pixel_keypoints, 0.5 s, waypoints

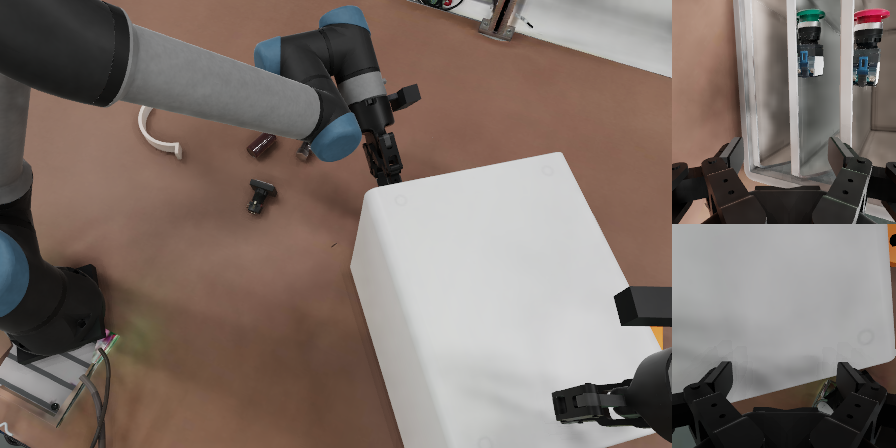R 275 190 474, 1 46 89, 100 2 -2, 85. L 95 -55 802, 29 95 11, 13 8 -99, 70. Camera 832, 0 -43 -90

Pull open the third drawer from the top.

R849758500 L540378509563479522554480486
